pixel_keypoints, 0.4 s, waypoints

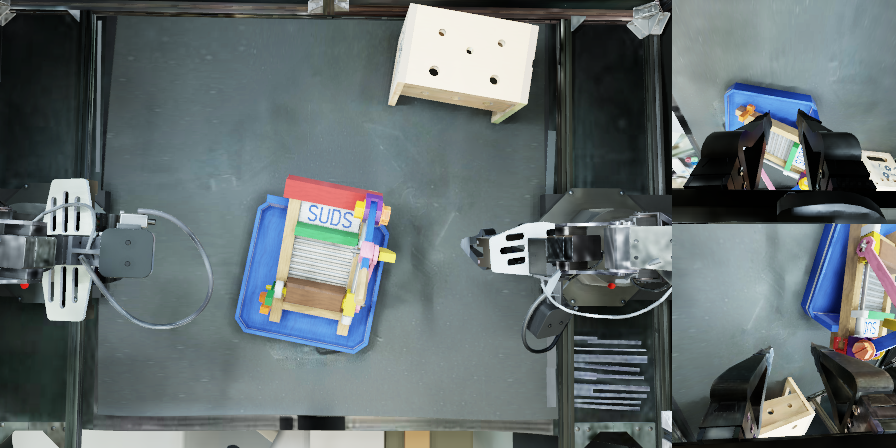R 208 27 698, -42 3 91, -90 6 -42, 38. L -264 30 605, 24 5 97, 0 -100 5, 22. Camera 859, 2 -5 -100

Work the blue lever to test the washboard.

R705527508657525509624531507 L216535500294507501293563500
